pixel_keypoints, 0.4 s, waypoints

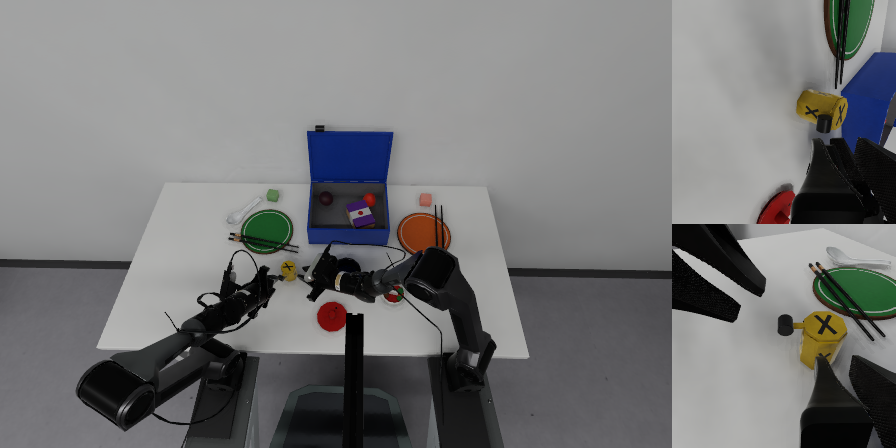R -94 146 1023, -80 -7 60, 44 -75 49, 22. L -178 166 967, 33 -15 93, 29 -92 -25, 31. Camera 988, -1 -55 -83

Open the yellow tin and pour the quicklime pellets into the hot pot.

R500584500464585497473564502 L419605532444574529440593527
